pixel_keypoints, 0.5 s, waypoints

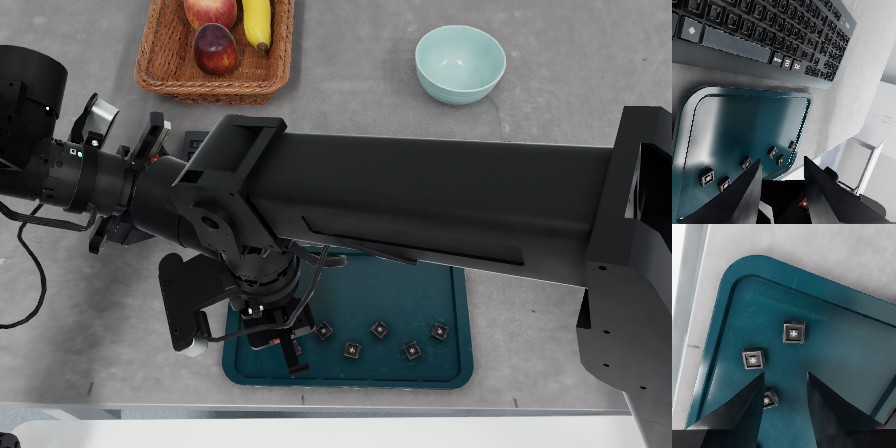R -59 92 590, 1 49 87, -32 -82 47, 24. L -132 -16 574, 80 20 57, 55 -61 -57, 22. Camera 623, 0 -48 -87

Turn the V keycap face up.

R413569529434667526425616522 L212418512353449464340483487
